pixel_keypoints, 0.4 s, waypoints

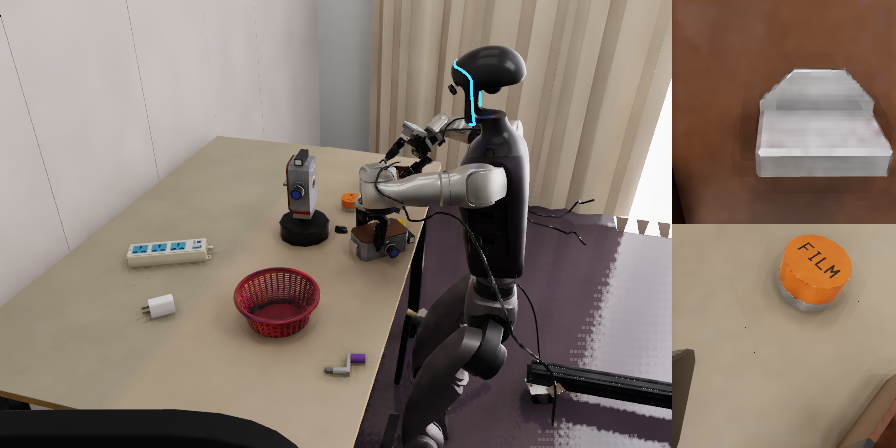R 166 -156 1532, -74 67 -5, -55 -56 62, 82. L 81 37 1350, 0 86 51, 44 46 -77, 74. Camera 756, 0 -86 -51

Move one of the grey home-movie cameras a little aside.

R589354495569410499552394481 L536458500545539497525508502
